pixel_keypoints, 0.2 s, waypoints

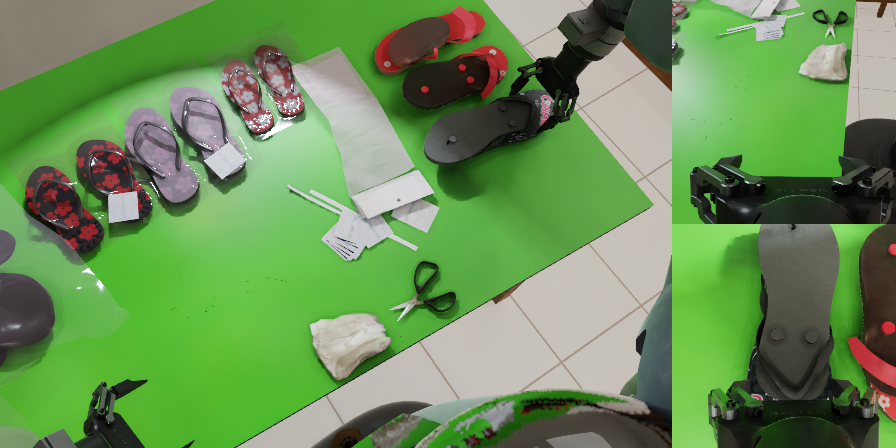R 350 -201 1105, -33 51 80, -48 -81 33, 84. L -225 253 803, 41 -11 90, 67 71 -21, 103. Camera 958, 0 -38 -93

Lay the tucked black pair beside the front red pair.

R726271500704376498668305502 L268838500362829501310728499
